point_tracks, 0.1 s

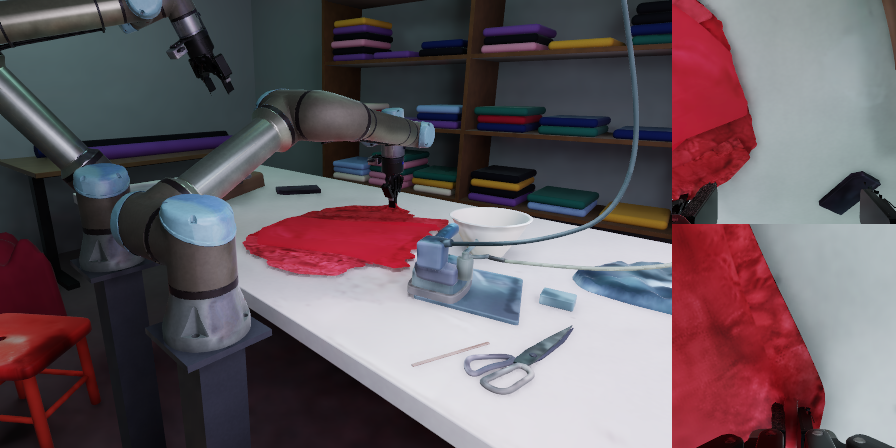R 201 -73 1534, 6 92 39, 52 -36 77, 9. L -333 -388 1276, 31 74 59, -73 -21 65, 88. Camera 411, 0 -96 -29
0: (392.8, 170.2, 1.488)
1: (391.3, 204.6, 1.523)
2: (394.9, 201.9, 1.546)
10: (201.6, 51.1, 1.205)
11: (211.8, 91.0, 1.311)
12: (232.5, 91.5, 1.241)

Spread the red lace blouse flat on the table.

0: (392.7, 170.8, 1.488)
1: (389.8, 206.2, 1.514)
2: (395.9, 201.6, 1.554)
